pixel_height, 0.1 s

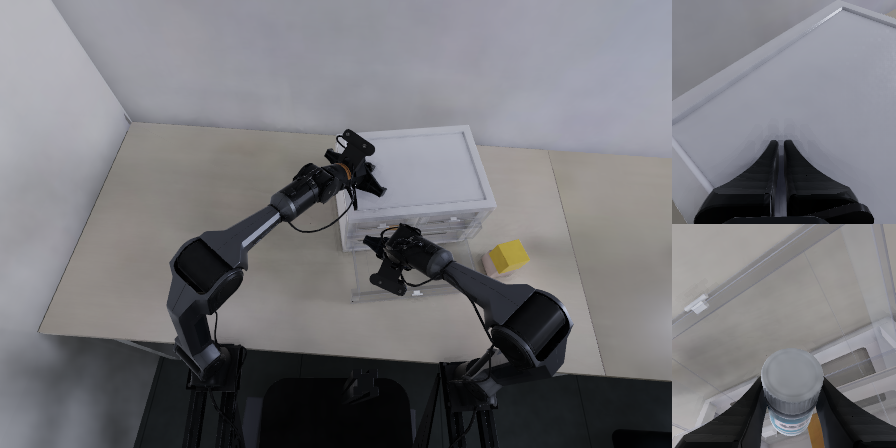R 163 852 345, 10 96 27, -91 -3 42, 36. L 93 727 521, 53 60 60, 75 0 -66, 3. Camera 969, 2 89 45, 100 -2 0

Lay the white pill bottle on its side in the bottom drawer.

R398262081499499495464 L365177214493500506499
